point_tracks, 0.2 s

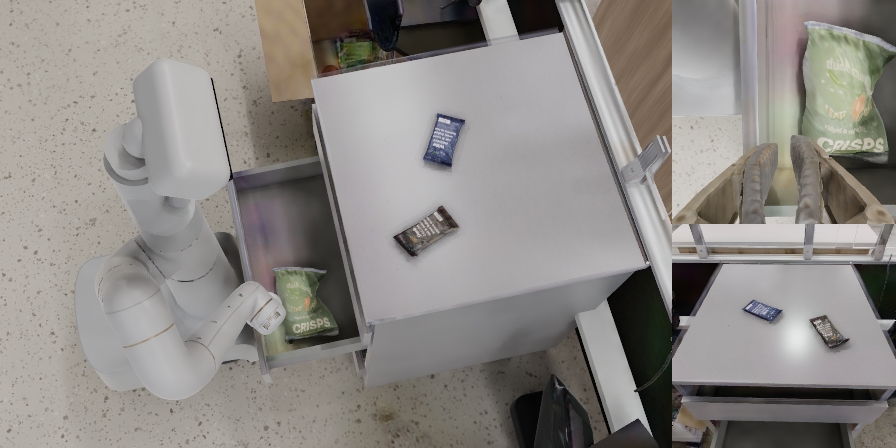R -176 221 2126, -3 12 99, 98 -21 5, 9. Camera 1769, 0 -33 -94
0: (263.9, 310.1, 2.007)
1: (261.3, 312.3, 2.125)
2: (272.3, 309.9, 2.127)

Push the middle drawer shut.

0: (257.6, 317.2, 2.002)
1: (255.6, 318.4, 2.121)
2: (263.4, 316.9, 2.122)
